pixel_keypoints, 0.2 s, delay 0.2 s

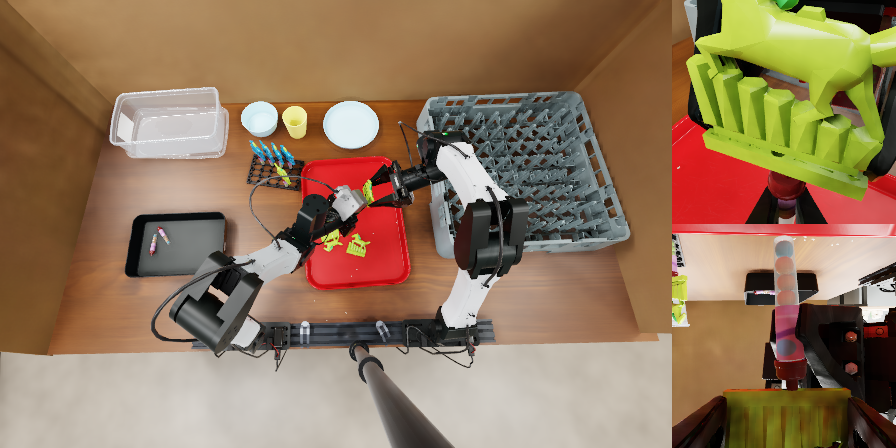R 89 -74 779, -89 32 31, 21 92 -34, 54. L 71 -53 813, 79 -40 47, 55 80 -24, 10. Camera 895, 0 -31 -95

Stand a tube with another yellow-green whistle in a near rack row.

R578432504530447506537477512 L491503527527484534522475531
